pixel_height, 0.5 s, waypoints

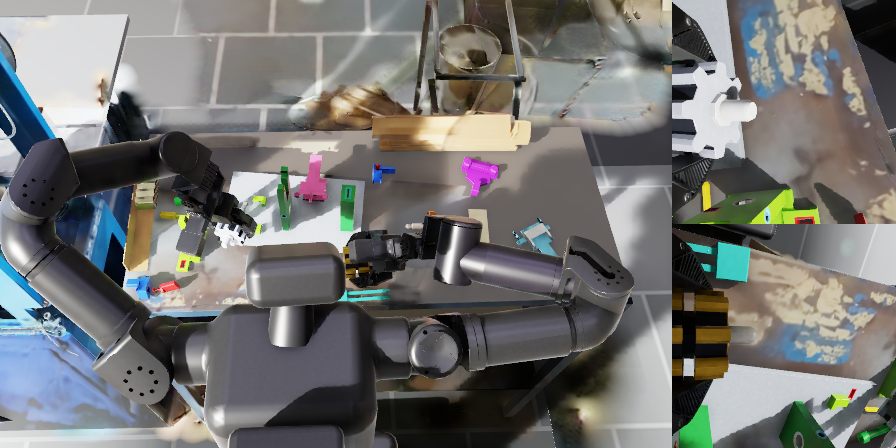R 35 1215 636, -54 80 26, -10 -37 92, 74. L -239 1170 698, 14 98 16, -95 9 29, 74. Camera 1276, 0 85 52, 100 0 0

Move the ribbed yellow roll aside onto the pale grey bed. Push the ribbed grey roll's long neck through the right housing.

R326261063501504499486 L238226106499519498485
